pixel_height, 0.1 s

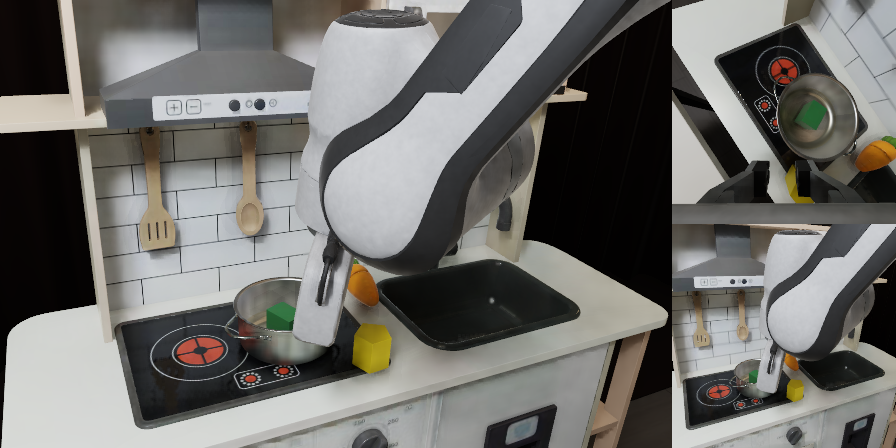R 4 308 519, -11 98 19, 15 -17 97, 22. Camera 399, 2 39 92, 100 -5 0

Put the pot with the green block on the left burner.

R287310077499503497502
